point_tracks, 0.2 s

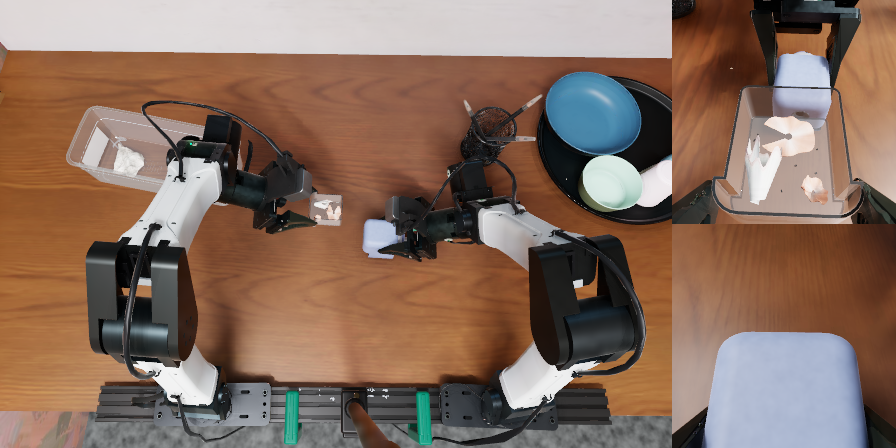R 94 23 879, -83 16 54, 5 -93 37, 57. L -45 -28 801, 84 22 50, -1 92 -39, 56. Camera 895, 1 -33 -94
0: (445.6, 225.9, 0.815)
1: (385.2, 255.3, 0.865)
2: (385.8, 217.5, 0.893)
10: (245.2, 190.3, 0.741)
11: (309.2, 228.0, 0.786)
12: (310.6, 188.4, 0.816)

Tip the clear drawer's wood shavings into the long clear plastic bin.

0: (448.3, 224.0, 0.815)
1: (387.8, 241.9, 0.874)
2: (388.3, 224.1, 0.886)
10: (204.7, 175.9, 0.692)
11: (280.3, 193.1, 0.744)
12: (279.1, 173.0, 0.753)
